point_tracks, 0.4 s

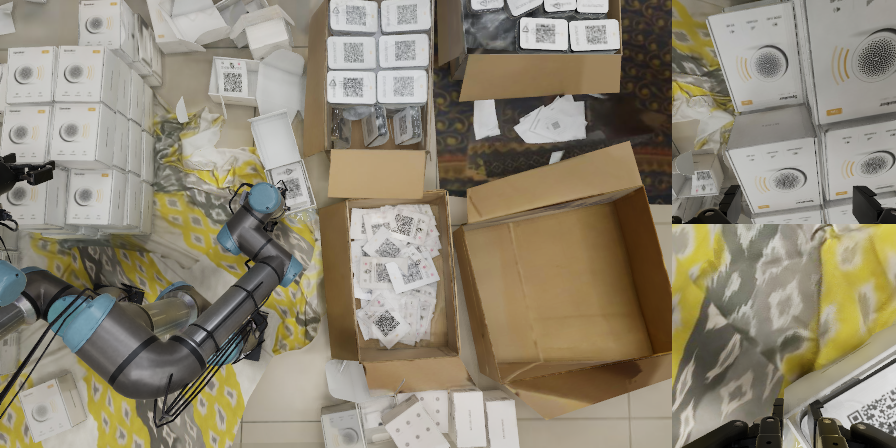R -176 -34 1454, 0 10 100, 29 -95 10, 22. L -704 -147 1109, 8 -39 92, -98 -19 0, 88. Camera 1529, 0 -10 -100
0: (273.6, 207.7, 1.335)
1: (276.5, 219.5, 1.452)
2: (280.7, 206.3, 1.456)
10: (-3.3, 176.4, 0.999)
11: (11.8, 156.7, 1.109)
12: (57.0, 165.3, 1.109)

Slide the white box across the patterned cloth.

0: (264.7, 213.5, 1.333)
1: (266.4, 223.9, 1.451)
2: (274.5, 212.4, 1.454)
